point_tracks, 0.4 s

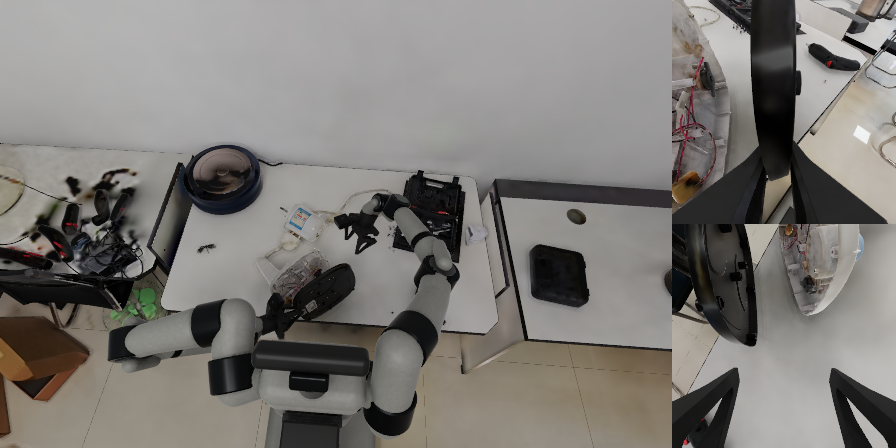R 56 67 1236, -39 79 48, -44 -61 66, 70. L -118 278 1194, 81 -21 54, 55 58 -60, 17. Camera 1284, 2 -52 -85
0: (368.4, 215.3, 1.179)
1: (359.4, 253.3, 1.207)
2: (346.6, 235.6, 1.266)
10: (264.5, 324.6, 1.129)
11: (301.8, 315.3, 1.183)
12: (296.2, 307.0, 1.205)

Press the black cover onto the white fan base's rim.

0: (356.6, 217.4, 1.196)
1: (348.9, 254.9, 1.226)
2: (335.2, 237.1, 1.282)
10: (257.3, 325.3, 1.135)
11: (293.2, 313.0, 1.194)
12: (290.0, 309.1, 1.207)
